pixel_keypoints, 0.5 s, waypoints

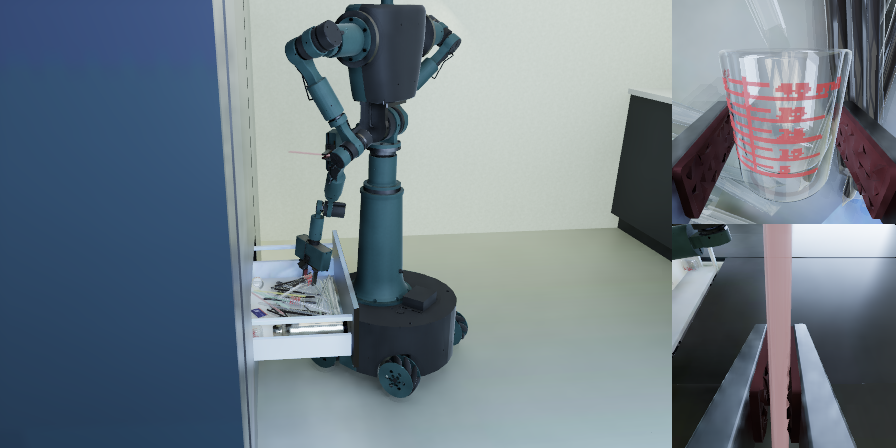R -42 -257 2234, -33 32 -89, 1 -94 -35, 5. L -96 198 2128, -14 91 38, -66 -37 65, 42. Base. Camera 943, 0 -94 -34

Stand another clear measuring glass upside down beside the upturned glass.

R499389500489402499489396501 L476518487466559487476568490 B500500500
